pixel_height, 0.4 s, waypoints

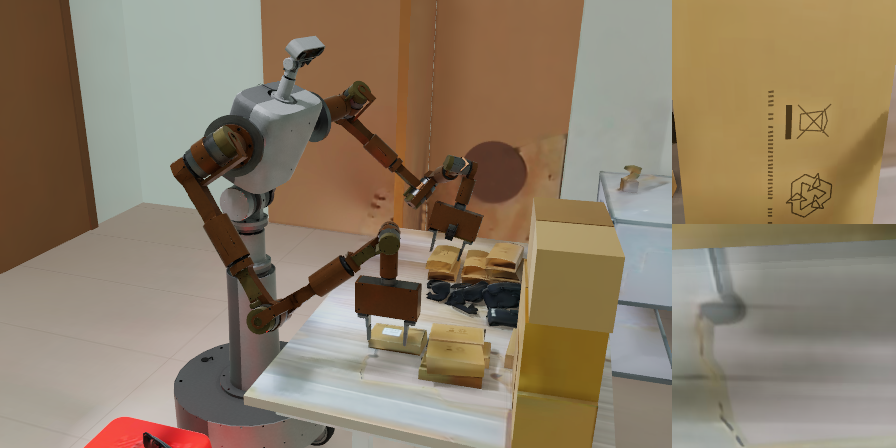R 127 831 1453, 0 100 0, 95 0 -32, 84. L 353 817 1974, -26 96 -9, -91 -21 34, 83. Base. Camera 892, 0 34 94, 100 0 0

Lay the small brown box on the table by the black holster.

R387337061500500500501 L443253071500500497501 B500500500
